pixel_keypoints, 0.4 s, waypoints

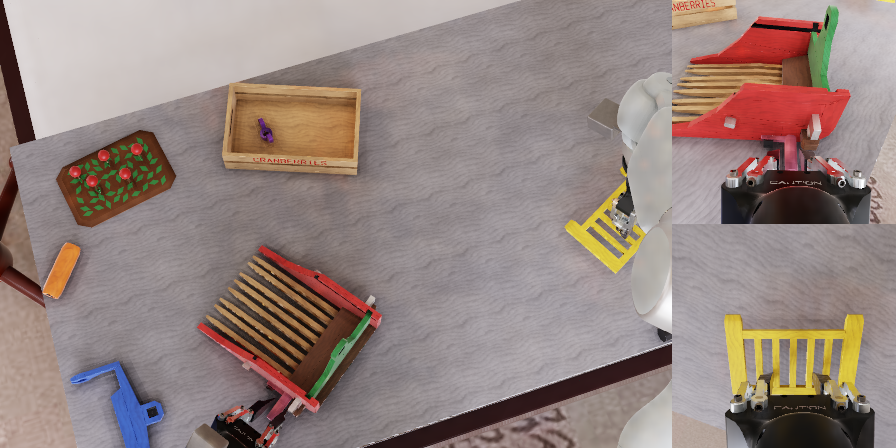R 461 0 1391, 18 48 86, 71 -67 22, 48. L -87 274 1344, 46 -28 84, 81 53 -27, 25. Camera 1458, 0 -33 -95

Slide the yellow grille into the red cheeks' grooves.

R793425495786489500794469493 L383845469445800470418770471
